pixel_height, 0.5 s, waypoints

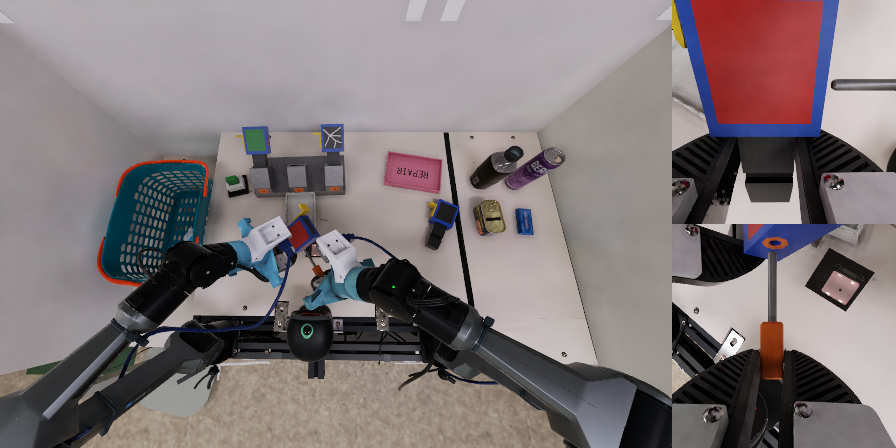R -33 554 31, -50 86 10, 77 39 50, 16. L -130 583 111, 39 87 29, 54 3 -84, 36. Camera 698, -1 96 28, 100 1 0

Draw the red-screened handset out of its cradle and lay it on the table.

R324278144500500500484 L286247115501501500464
